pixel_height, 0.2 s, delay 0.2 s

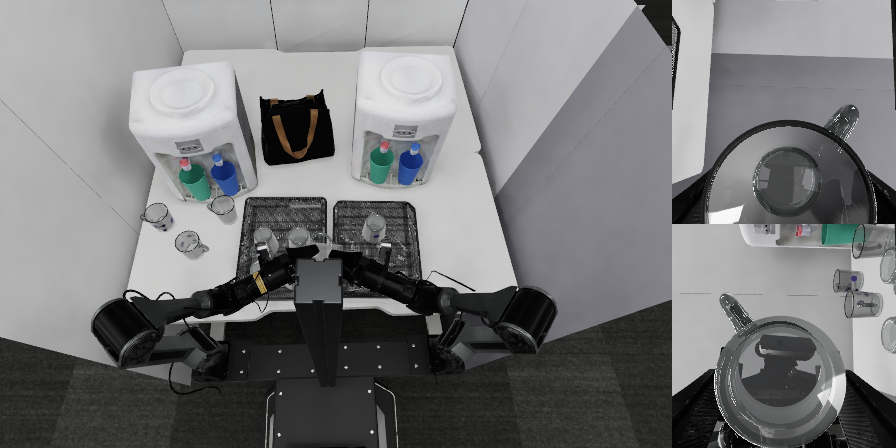R 6 827 341, -91 2 42, 1 100 -2, 60. L -46 828 352, 88 0 48, -1 -100 1, 70. Camera 1091, 1 88 47, 100 -1 0

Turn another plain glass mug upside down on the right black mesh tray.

R335260263500500499494 L314257262500500500459
